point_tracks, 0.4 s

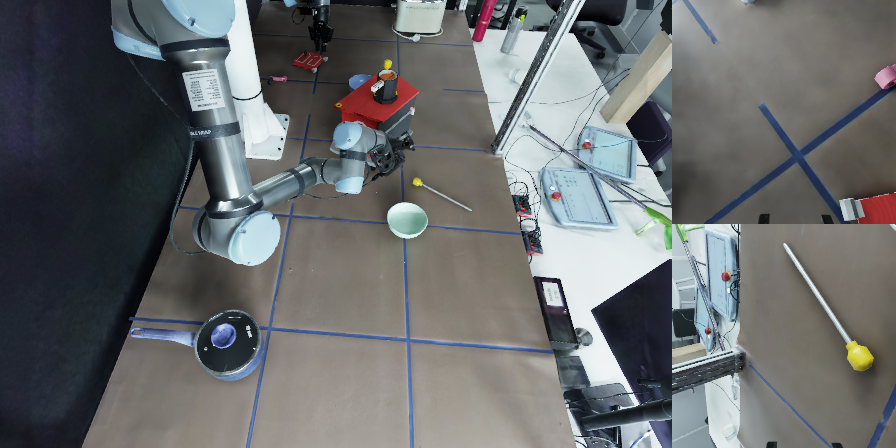R 238 -244 1207, 69 0 72, -63 48 61, 39. L -70 -803 1646, -3 86 52, -75 -37 56, 36. Camera 1024, 1 -57 -82
0: (385.8, 145.9, 1.120)
1: (413.5, 146.1, 1.189)
2: (400.2, 156.7, 1.225)
10: (321.0, 18.8, 1.584)
11: (316.2, 48.4, 1.662)
12: (325.1, 49.5, 1.630)

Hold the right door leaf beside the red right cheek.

0: (385.7, 145.9, 1.120)
1: (413.4, 146.1, 1.189)
2: (400.2, 156.6, 1.225)
10: (317.9, 16.6, 1.604)
11: (312.9, 45.6, 1.684)
12: (321.9, 47.1, 1.655)
